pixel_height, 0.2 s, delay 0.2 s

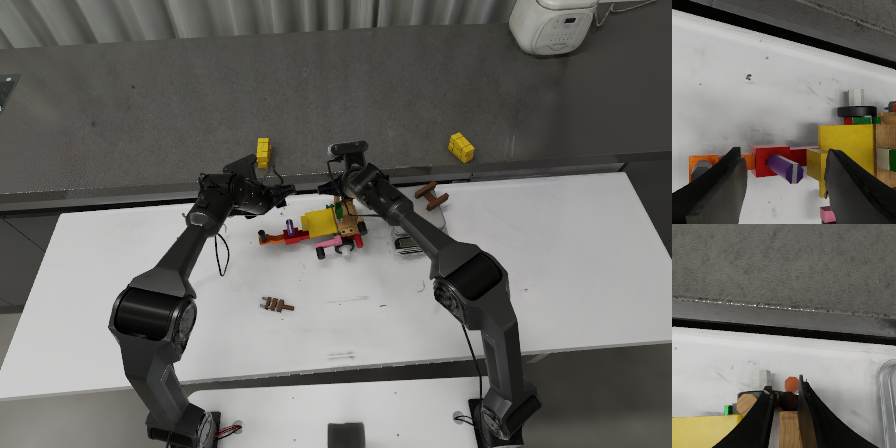R 16 781 602, -15 79 60, 98 2 22, 10. L -158 774 538, 22 87 44, 93 -32 16, 43. Camera 933, -1 85 53, 100 2 0

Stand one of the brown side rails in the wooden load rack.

R347188142500501500490 L273206159500500500501
